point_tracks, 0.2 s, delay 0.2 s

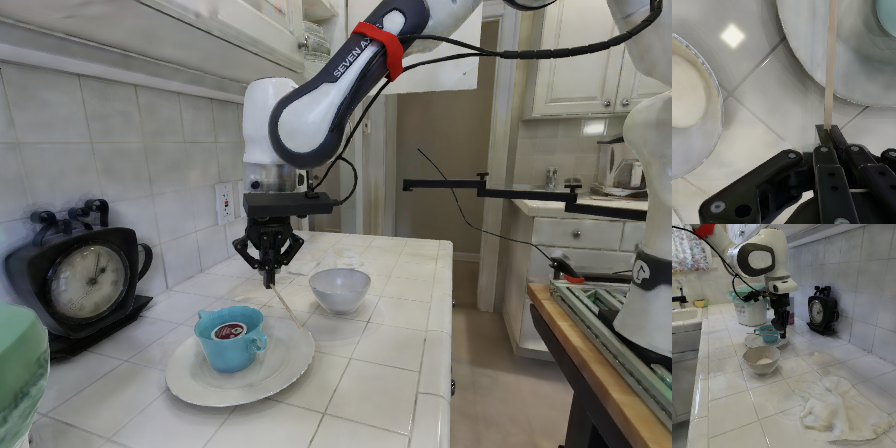R -124 105 607, -6 97 25, -89 6 -45, 5. Camera 324, -2 -97 -24
0: (269.7, 218.0, 0.577)
1: (275.7, 279.9, 0.612)
2: (262.7, 281.8, 0.601)

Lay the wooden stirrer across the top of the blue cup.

0: (255.1, 210.4, 0.531)
1: (251.0, 276.2, 0.569)
2: (239.2, 275.9, 0.561)
